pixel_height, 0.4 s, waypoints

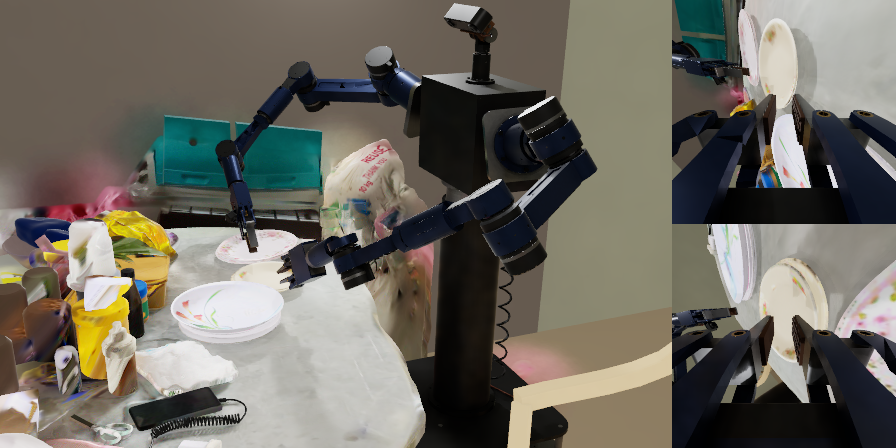R -222 767 1938, 29 60 -75, -18 80 58, 19. L -124 756 1711, -42 54 72, 27 84 -47, 17. Camera 851, 0 34 94, 100 0 0

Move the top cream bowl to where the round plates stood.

R261243076503499500502 L290282058503501499502
